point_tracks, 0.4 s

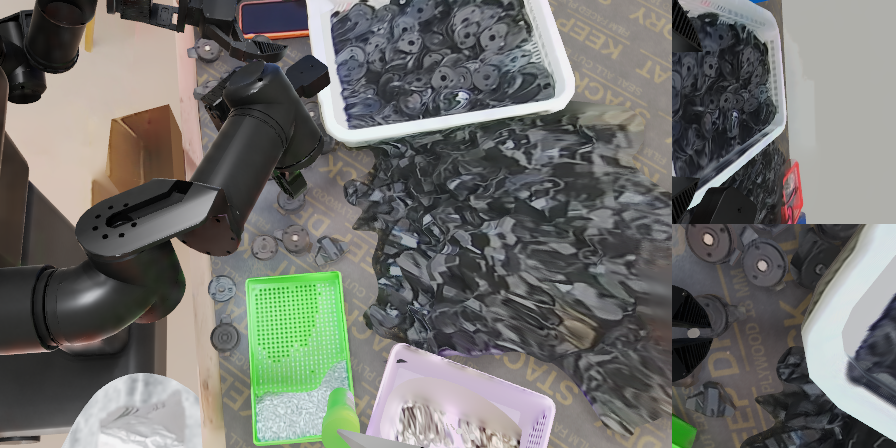R -68 -57 1105, 23 49 84, 66 55 -51, 8. L -55 -294 1034, 96 16 22, -7 93 -36, 94. Camera 1071, 0 -36 -93
0: (269.4, 143.4, 1.004)
1: (287.6, 183.4, 1.112)
2: (298.7, 192.7, 1.098)
10: (218.2, 7.3, 1.007)
11: (295.6, 58.4, 1.013)
12: (302.5, -5.7, 1.054)

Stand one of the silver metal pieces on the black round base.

0: (268.6, 147.8, 1.027)
1: (287.7, 187.9, 1.133)
2: (295.5, 194.5, 1.122)
